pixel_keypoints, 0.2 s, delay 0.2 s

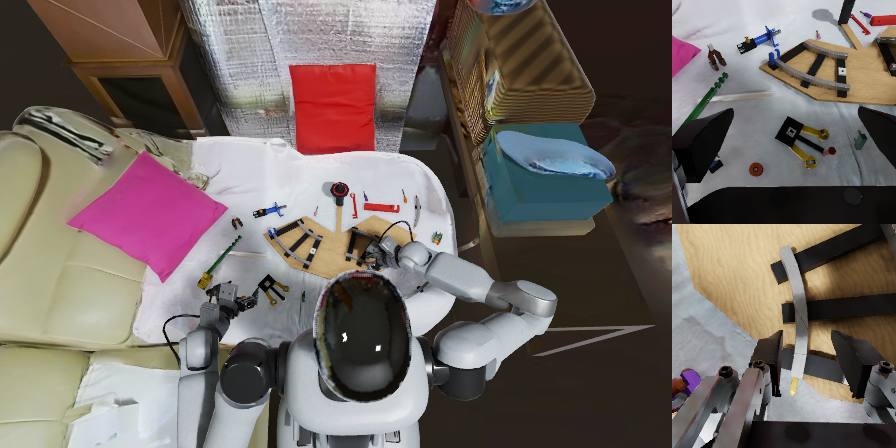R 132 147 1389, -39 14 91, 62 -69 37, 40. L -304 201 1166, 19 -43 88, 98 19 -12, 98. Camera 1396, -1 -47 -88

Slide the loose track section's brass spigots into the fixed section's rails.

R546556517528564518534552514
